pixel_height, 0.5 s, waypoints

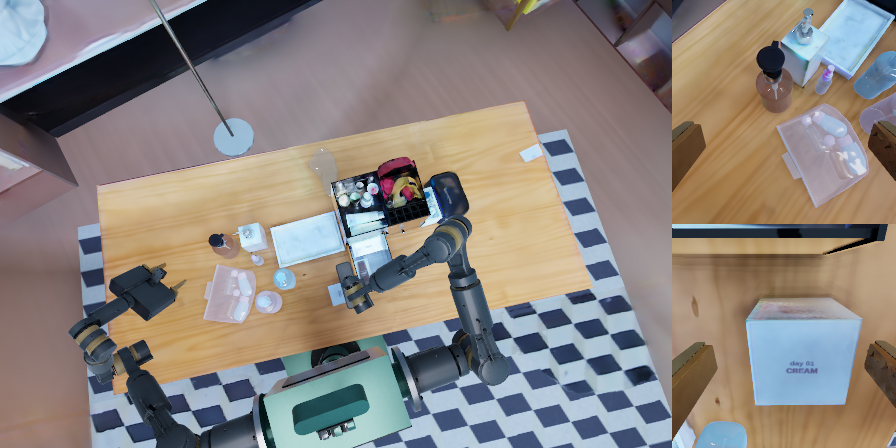R 38 1356 73, 1 100 0, 28 0 -96, 63. L -484 1134 98, 39 77 51, 80 0 -60, 72. Camera 1475, 0 98 22, 100 0 0

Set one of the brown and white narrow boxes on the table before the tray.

R352284132500500501486 L171275342500499500500
